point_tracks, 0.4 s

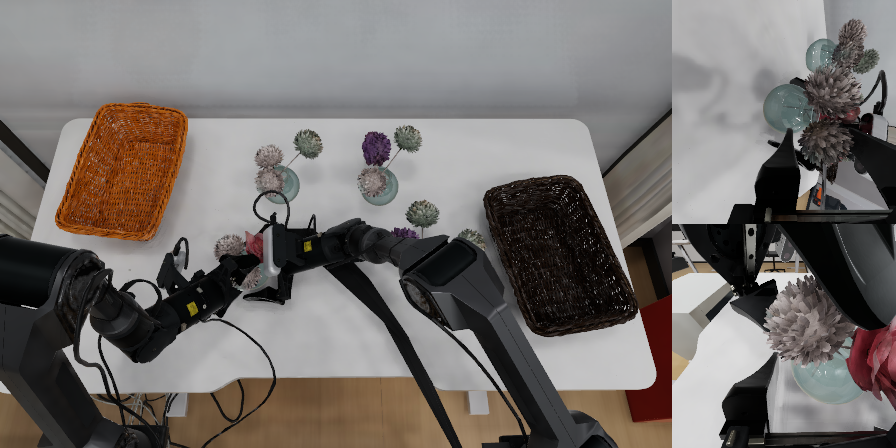R -163 88 925, -89 27 37, -9 -89 44, 100. L -163 87 858, 52 -32 79, 45 -68 -58, 71. Camera 907, 1 -43 -90
0: (305.0, 254.4, 0.881)
1: (250.8, 300.5, 0.898)
2: (249.8, 241.4, 0.951)
10: (192.3, 304.1, 0.763)
11: (252.9, 257.1, 0.832)
12: (235.2, 289.0, 0.884)

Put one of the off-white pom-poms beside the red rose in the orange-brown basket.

0: (305.4, 253.9, 0.882)
1: (251.4, 299.2, 0.902)
2: (250.8, 240.0, 0.953)
10: (192.7, 303.9, 0.764)
11: (252.9, 256.8, 0.833)
12: (235.4, 288.6, 0.884)
